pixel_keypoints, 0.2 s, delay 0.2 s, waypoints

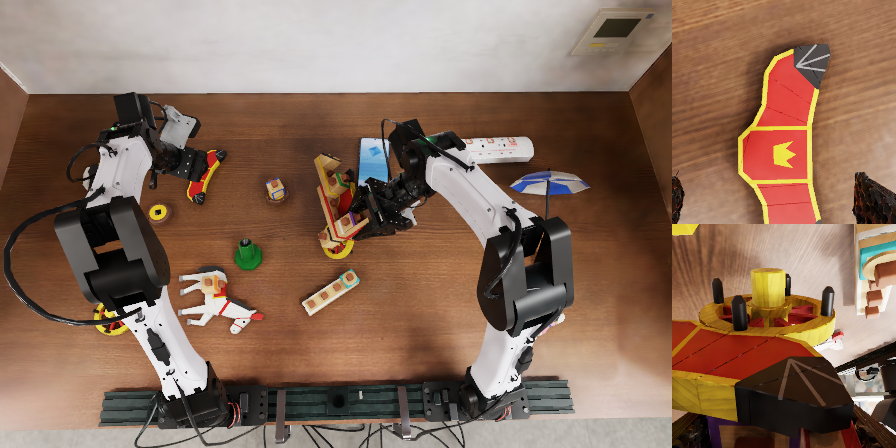R 38 2 795, -67 49 55, 28 86 -43, 47. L -334 -138 911, 11 -3 99, 95 29 -9, 80. Camera 860, 1 -39 -92

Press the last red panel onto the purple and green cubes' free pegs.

R566457489519498481522512506 L329406517375427515338412516
